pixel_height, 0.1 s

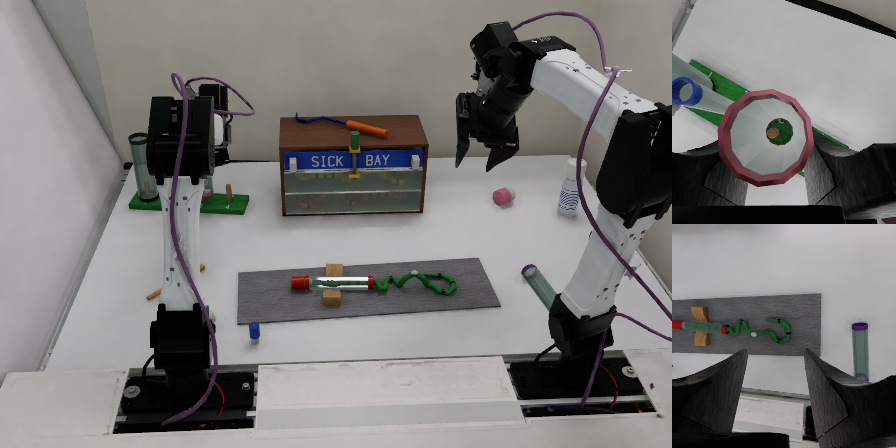R 244 575 1080, -18 83 53, 98 19 5, 53. L -294 719 1332, -37 52 77, 91 2 41, 38. Camera 822, 0 55 84, 100 0 0

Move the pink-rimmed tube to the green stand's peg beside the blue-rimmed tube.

R473160247500500500501 L201172084499502500462
